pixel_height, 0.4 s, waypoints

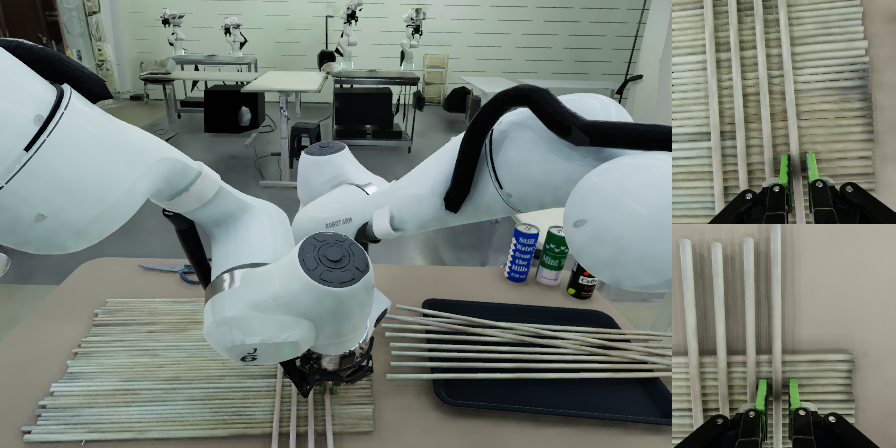R -19 527 707, -1 99 17, 100 0 6, 18. L -4 529 484, -2 92 39, 100 0 5, 17. Camera 554, 1 45 89, 100 -2 0

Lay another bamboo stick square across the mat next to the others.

R330285065501507499499 L329369066500507500499
